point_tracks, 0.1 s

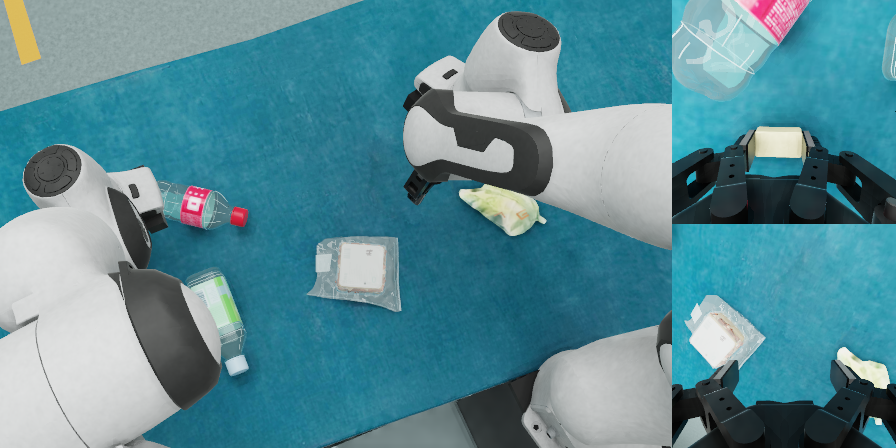R 145 -61 1124, -19 45 87, 73 -53 43, 85. L -316 30 1210, 3 28 96, 38 88 -27, 40. Camera 1191, -1 -29 -96
0: (464.4, 135.8, 1.020)
1: (411.6, 200.1, 1.102)
2: (460.8, 163.4, 1.147)
10: (108.0, 221.6, 1.095)
11: (138.0, 260.8, 1.202)
12: (126.0, 226.5, 1.218)

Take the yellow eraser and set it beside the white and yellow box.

0: (498.7, 144.2, 1.022)
1: (450.4, 206.5, 1.113)
2: (496.7, 162.9, 1.150)
10: (108.2, 217.0, 1.103)
11: (132.9, 245.3, 1.215)
12: (128.9, 233.9, 1.221)
